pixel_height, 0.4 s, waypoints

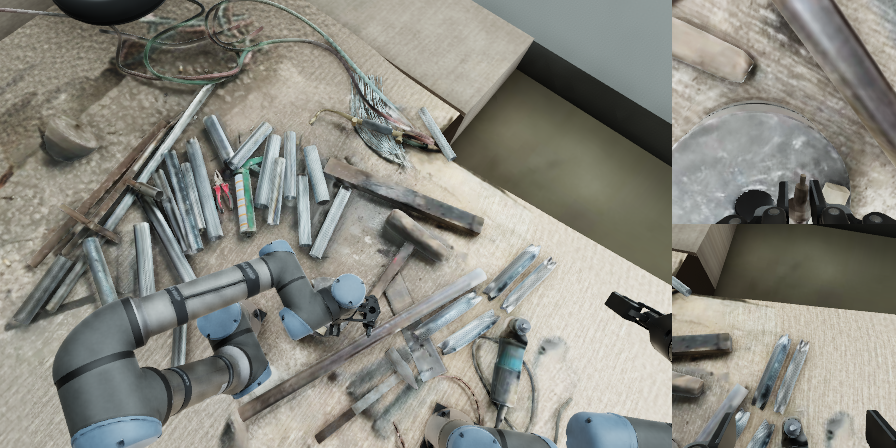R 552 713 84, 22 86 46, 89 1 -45, 87. L -3 1145 106, -10 99 -10, -16 -11 -98, 17. Camera 1258, 0 95 33, 100 0 0

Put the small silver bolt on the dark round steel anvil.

L335322083500500500483
